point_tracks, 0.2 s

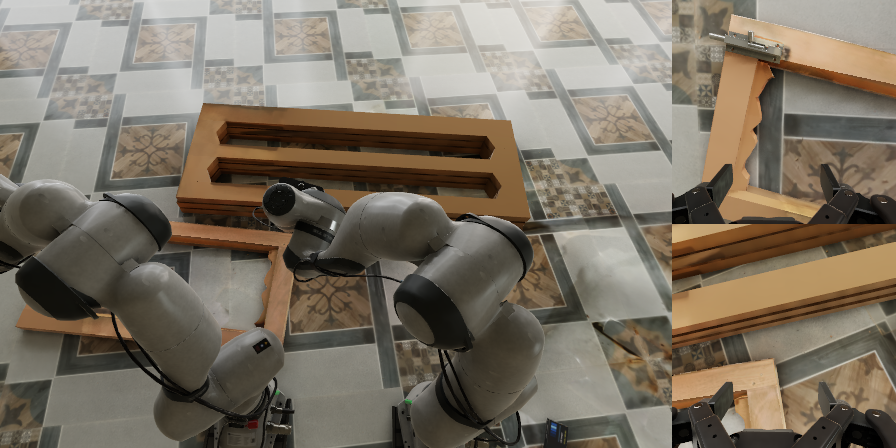R -106 8 1163, 3 16 99, 96 28 -8, 89. L -752 71 1116, -6 46 89, 99 -10 12, 89. Camera 1187, 2 -48 -88
0: (294.0, 219.5, 1.045)
1: (281.8, 221.5, 1.167)
2: (317.5, 231.9, 1.159)
10: (40.4, 230.6, 1.010)
11: (86.8, 247.5, 1.123)
12: (45.2, 251.6, 1.110)

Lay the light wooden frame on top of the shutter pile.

0: (289.7, 235.6, 1.076)
1: (277.8, 238.4, 1.198)
2: (313.0, 247.3, 1.189)
10: (41.0, 243.3, 1.049)
11: (86.4, 260.5, 1.157)
12: (47.3, 262.4, 1.151)
